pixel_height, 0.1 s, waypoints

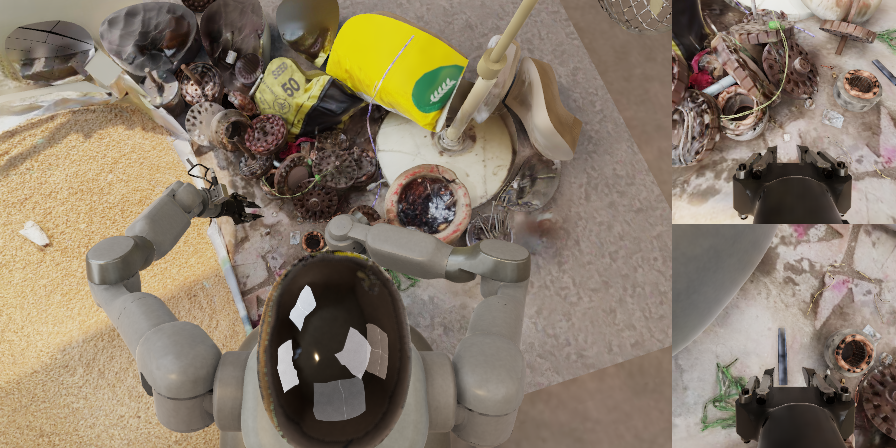R 19 1457 348, -1 100 1, -66 -1 75, 40. L -230 1497 518, 54 82 18, 33 -1 -94, 28. Camera 1552, 0 95 31, 100 0 0

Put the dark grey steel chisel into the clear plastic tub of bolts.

R345271038499501499499 L260212054500500500500
